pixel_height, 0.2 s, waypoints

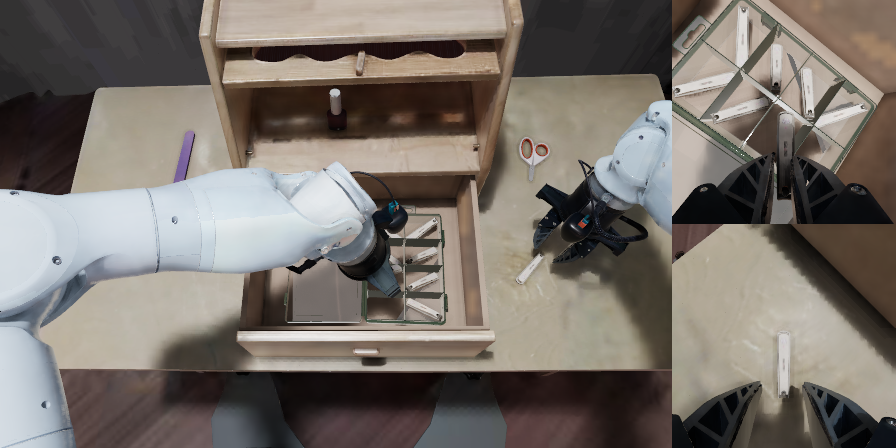R 325 803 293, -23 94 -25, -73 0 68, 30. L 31 761 239, 28 96 0, 56 -16 -82, 13. Camera 867, -4 92 39, 100 5 0

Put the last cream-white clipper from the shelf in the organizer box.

R544254037500500500494 L378278072501499499487
